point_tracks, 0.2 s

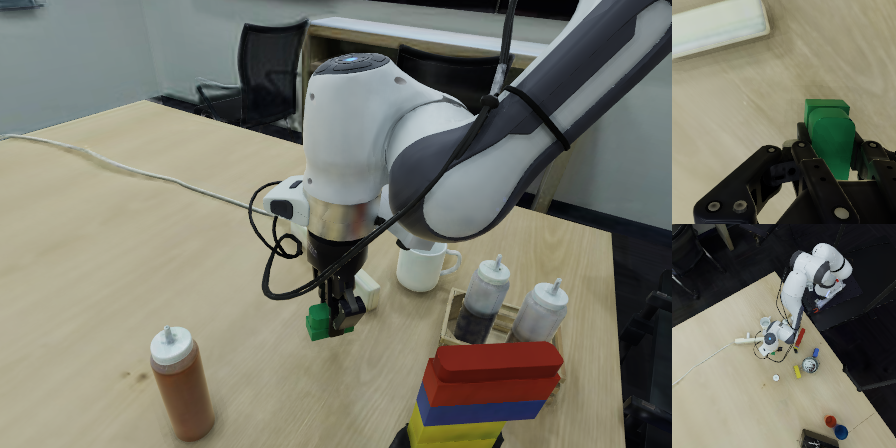R -5 135 551, -5 82 57, 35 55 -76, 31. Camera 485, 5 -82 -57
0: (337.3, 253.7, 0.482)
1: (326.7, 306.7, 0.570)
2: (338.9, 333.3, 0.531)

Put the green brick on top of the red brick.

0: (370.2, 233.9, 0.433)
1: (358.0, 303.5, 0.509)
2: (363.3, 314.7, 0.493)
